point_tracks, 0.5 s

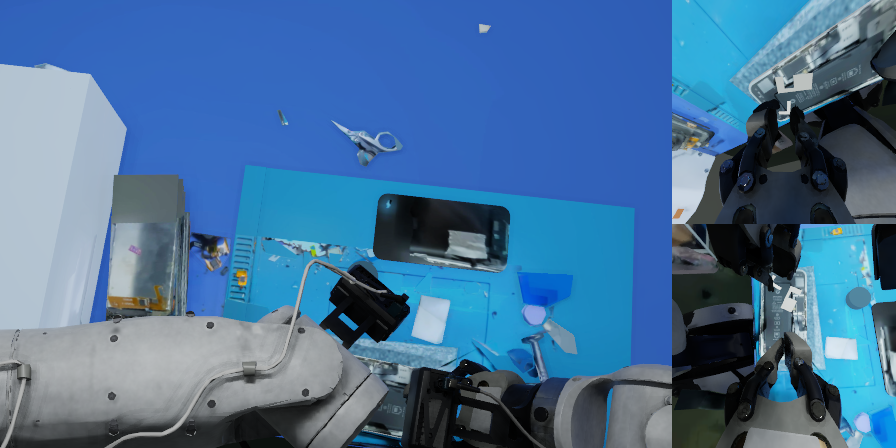R 79 177 836, -74 3 67, 18 -95 24, 0. L -24 178 840, 0 25 97, 76 63 -16, 13. Camera 885, 0 -25 -97
0: (521.8, 415.6, 0.756)
1: (413.3, 410.9, 0.834)
2: (416.4, 390.8, 0.839)
10: (308.5, 394.7, 0.724)
11: (324.3, 411.7, 0.838)
12: (299.5, 389.8, 0.843)

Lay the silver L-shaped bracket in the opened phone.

0: (521.7, 415.5, 0.756)
1: (413.2, 410.8, 0.834)
2: (416.3, 390.7, 0.839)
10: (309.4, 393.7, 0.728)
11: (331.4, 416.0, 0.840)
12: (295.4, 384.4, 0.848)
